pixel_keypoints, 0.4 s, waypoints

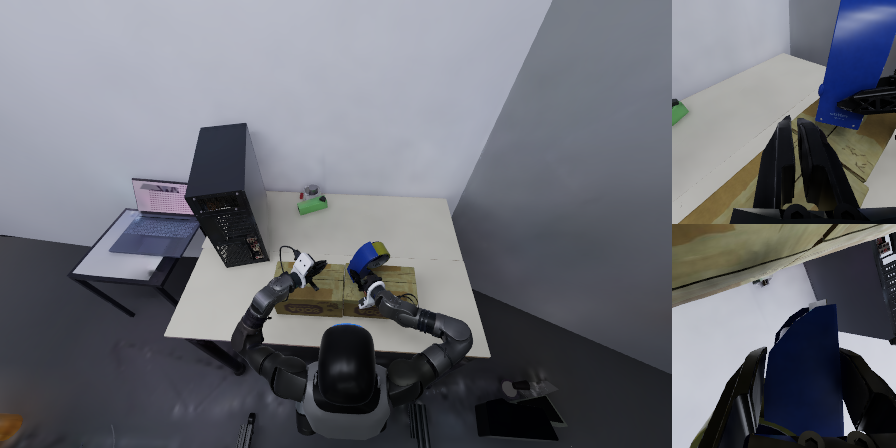R 77 159 935, -47 -49 74, -85 4 -52, 45. L -41 130 899, 73 -34 59, 65 62 -45, 5. Camera 1055, -1 -64 -77

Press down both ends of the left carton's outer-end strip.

R528612495523574496513572517 L439582527464561557460558550
